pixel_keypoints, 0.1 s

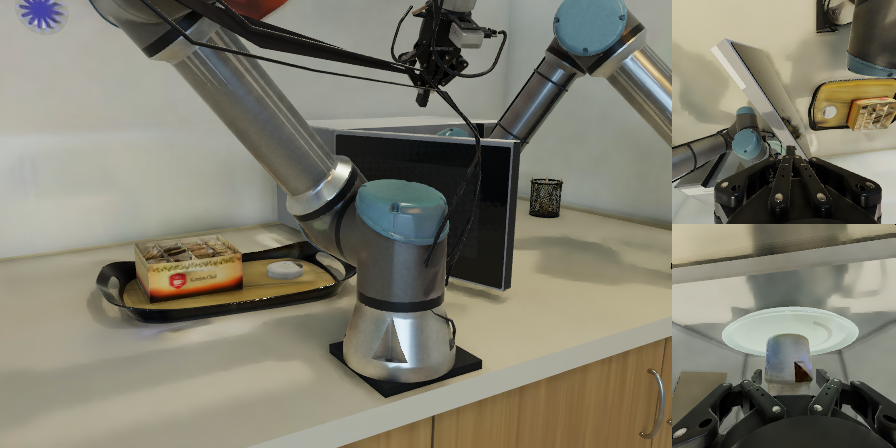R 117 -101 1465, -40 19 90, -90 10 -42, 87. L 155 -225 1056, -17 73 66, -94 8 -33, 0. Camera 372, 0 -97 -23

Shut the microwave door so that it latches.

R572420497567436498528441496 L605219500
